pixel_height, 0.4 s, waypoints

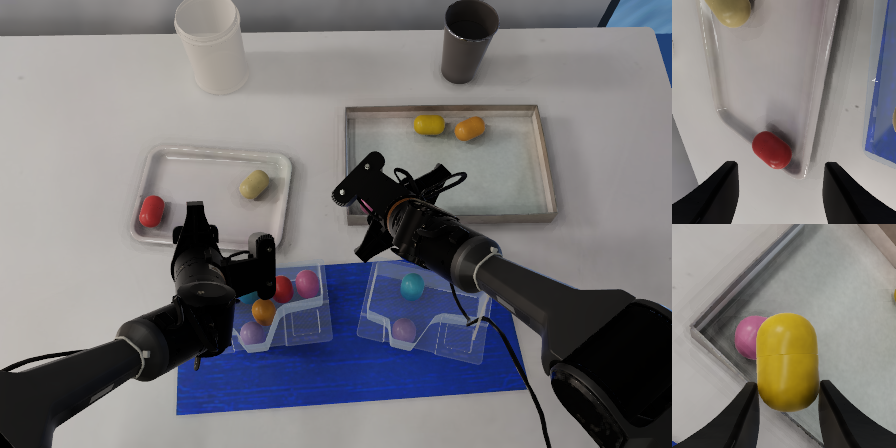R 74 777 391, -6 82 57, 70 -37 61, 31. L -199 753 315, -27 71 65, -4 67 -74, 45. Camera 855, -1 91 42, 100 1 0

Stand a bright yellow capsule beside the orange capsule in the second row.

R344229110521416438495 L163224085515422436501
